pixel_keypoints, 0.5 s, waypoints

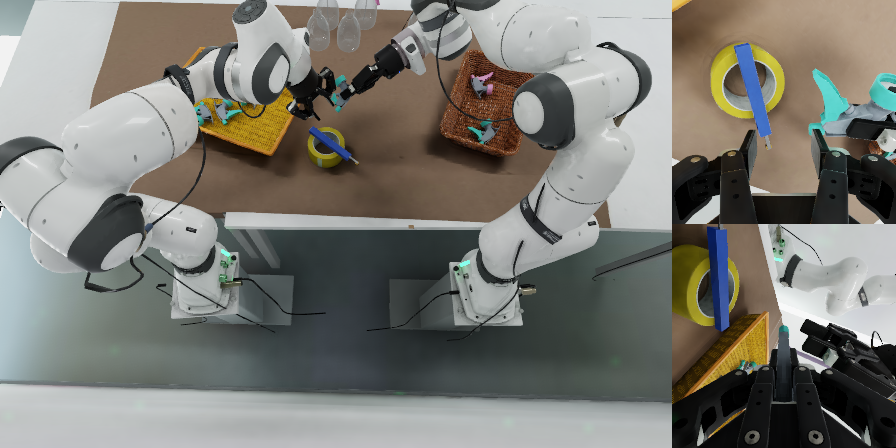R 26 -342 1028, -81 57 13, -10 10 -99, 15. L -32 -296 1002, 36 25 90, 72 -69 -10, 48. Camera 1054, 0 -33 -94

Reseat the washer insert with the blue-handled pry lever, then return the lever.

R574274514529287491531293511 L486330592509368578495390561
